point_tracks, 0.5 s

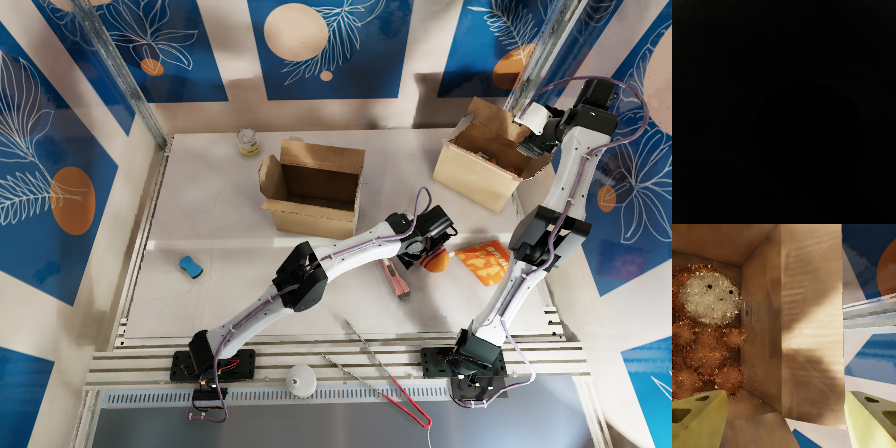R 488 -232 970, -12 -21 97, 51 -85 -12, 59. L 246 63 1055, 39 16 91, 75 -63 -22, 87. Camera 998, -1 -50 -87
0: (562.4, 130.9, 0.854)
1: (520.9, 145.8, 0.975)
2: (538.5, 118.3, 0.966)
10: (416.6, 241.8, 0.947)
11: (441.2, 234.7, 1.044)
12: (410.1, 258.8, 1.067)

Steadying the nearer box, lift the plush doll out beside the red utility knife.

0: (544.9, 134.8, 0.895)
1: (503.8, 151.5, 1.012)
2: (520.2, 126.1, 1.011)
10: (412.7, 241.9, 0.915)
11: (436.4, 236.1, 1.016)
12: (404.0, 260.8, 1.033)
